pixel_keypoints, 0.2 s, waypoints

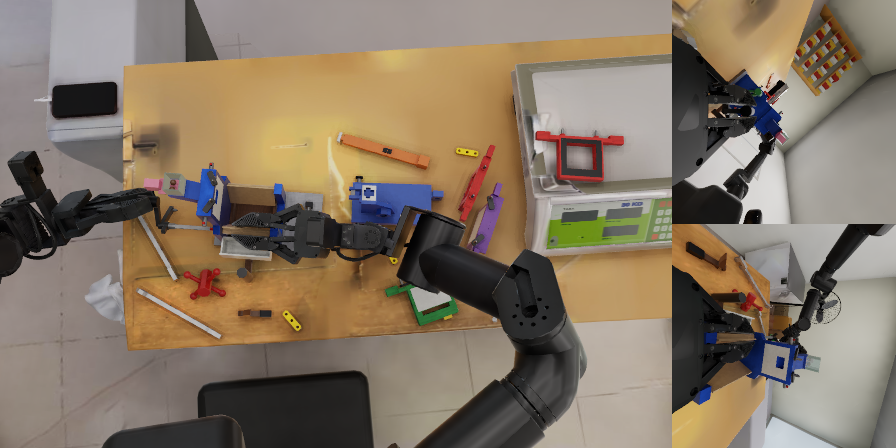R -168 12 1039, -96 -5 29, 7 -100 6, 14. L -334 -40 1032, 97 -16 -16, -6 53 -85, 21. Camera 1113, 0 -21 -98

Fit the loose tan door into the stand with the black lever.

R469516500405522500407498500 L254482500313471509317462492
